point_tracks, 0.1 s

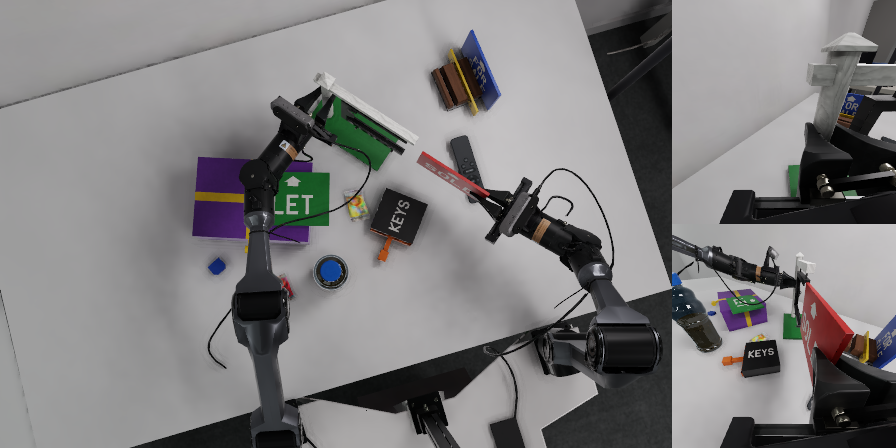R 277 -60 1328, -79 -49 37, 54 -84 4, 6. L -19 -256 1344, 58 -78 24, 81 58 -6, 21. Camera 1470, -1 -10 -99
0: (532.1, 223.4, 1.284)
1: (473.8, 198.6, 1.327)
2: (480.8, 187.6, 1.328)
10: (290.4, 140.3, 1.316)
11: (334.7, 100.5, 1.343)
12: (317.8, 88.8, 1.345)

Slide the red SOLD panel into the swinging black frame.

0: (532.3, 223.1, 1.289)
1: (475.0, 197.4, 1.333)
2: (480.4, 189.0, 1.335)
10: (290.4, 140.2, 1.316)
11: (332.0, 98.6, 1.343)
12: (320.5, 90.6, 1.345)
